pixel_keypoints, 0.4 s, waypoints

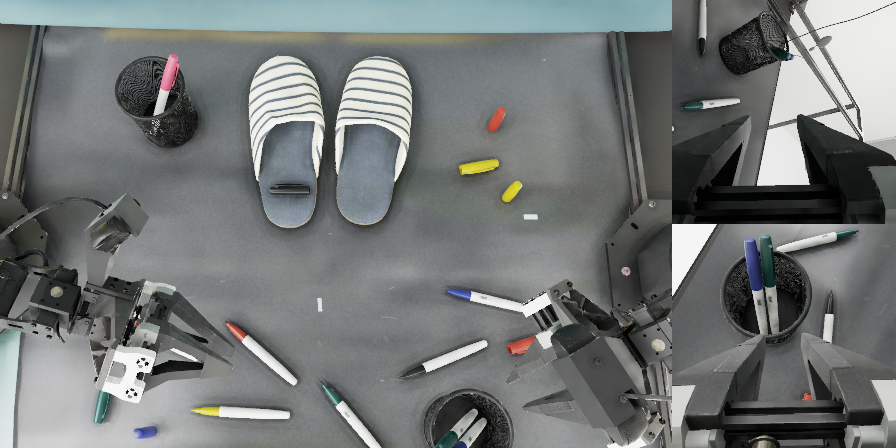R 189 167 596, -56 52 65, -48 -84 26, 24. L -112 129 578, 92 33 23, 13 30 -95, 31. Camera 784, -1 -28 -96

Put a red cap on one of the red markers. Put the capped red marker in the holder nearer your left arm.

R812558517708646530693575535 L267624518391681555376670553
